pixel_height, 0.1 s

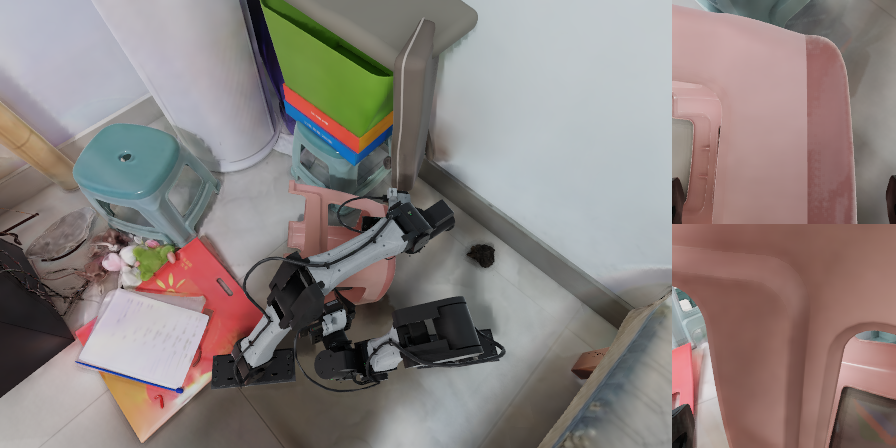R -61 881 234, -41 11 91, 91 12 39, 98. L 105 810 398, -19 82 54, 98 21 2, 98. Camera 1089, -2 89 46, 100 2 0

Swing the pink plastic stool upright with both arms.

R314297217499498503500 L382231266497503501500
